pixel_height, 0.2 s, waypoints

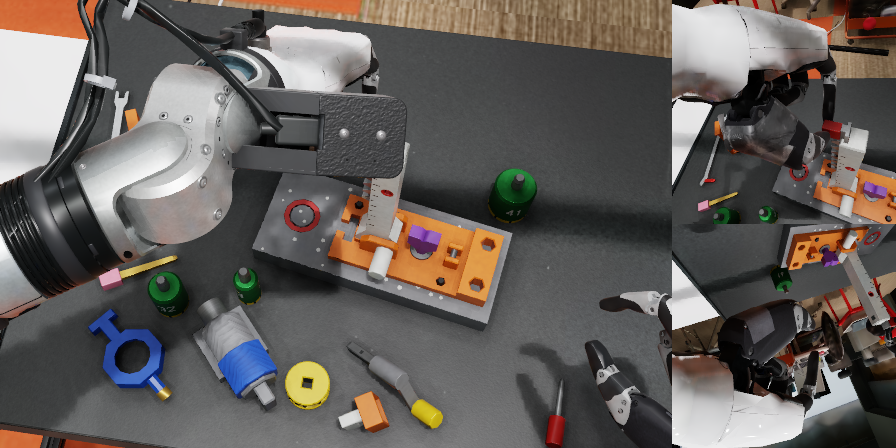R 180 546 165, -62 42 66, 15 -76 63, 27, tips 11 84 183, 0 126 182, -11 82 116, -28 85 117, -46 87 119. L 21 559 319, 35 93 -8, -28 2 -96, 8, tips 6 -89 181, -4 -116 177, -16 -84 118, -33 -83 117, -51 -87 118. Camera 765, 0 91 41, 100 0 0

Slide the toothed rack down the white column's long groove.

R602328219499500499507t500501500i500499500 L364152186500502502492t500500500i500500500m500500500
